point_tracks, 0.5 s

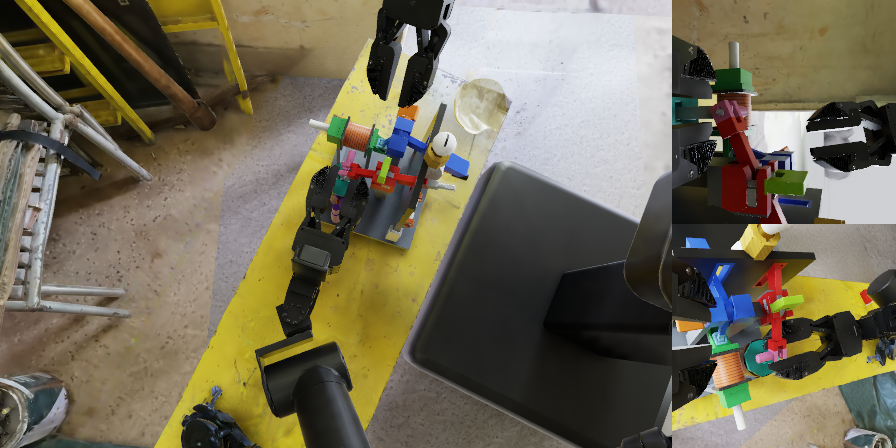R 88 -195 719, -17 74 65, -86 -43 27, 21. L 14 -79 793, 30 -90 32, 95 31 -4, 22. Camera 913, 0 -20 -98
0: (416.3, 13.3, 0.641)
1: (406.6, 100.0, 0.714)
2: (382.4, 90.3, 0.725)
10: (321.7, 242.2, 0.754)
11: (356.2, 180.5, 0.792)
12: (332.3, 172.9, 0.794)

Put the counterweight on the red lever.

0: (472.4, 3.9, 0.668)
1: (442.3, 88.3, 0.731)
2: (419.6, 74.8, 0.740)
10: (316.3, 259.6, 0.746)
11: (352.4, 196.6, 0.784)
12: (326.3, 188.4, 0.785)
